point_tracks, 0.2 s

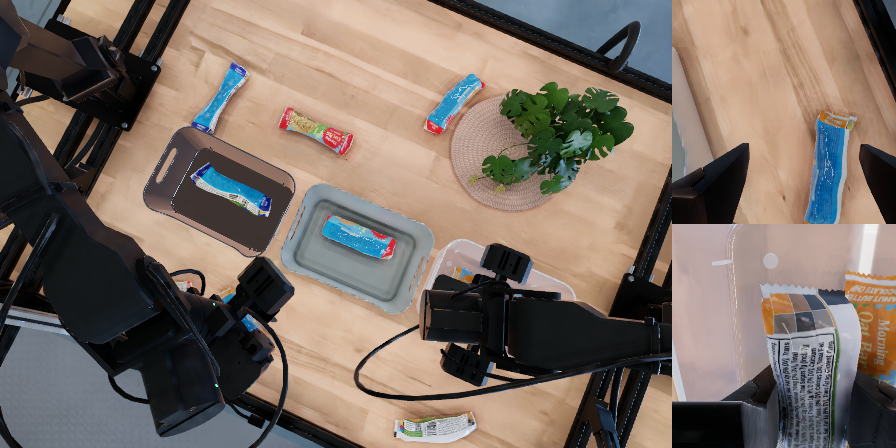R 209 130 655, 4 11 99, 40 -91 9, 22. L -108 144 563, 34 33 88, -70 72 0, 60. Camera 697, 0 -10 -99
0: (499.7, 317.6, 0.536)
1: (468.0, 322.3, 0.653)
2: (478.3, 296.4, 0.657)
10: (195.3, 322.5, 0.457)
11: (232.0, 356.2, 0.563)
12: (274.5, 312.6, 0.562)

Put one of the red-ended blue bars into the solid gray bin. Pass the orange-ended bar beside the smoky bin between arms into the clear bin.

0: (497.8, 317.2, 0.542)
1: (465.1, 325.7, 0.658)
2: (478.4, 292.2, 0.663)
10: (199.8, 332.8, 0.457)
11: (227.5, 357.1, 0.568)
12: (271.3, 315.4, 0.569)
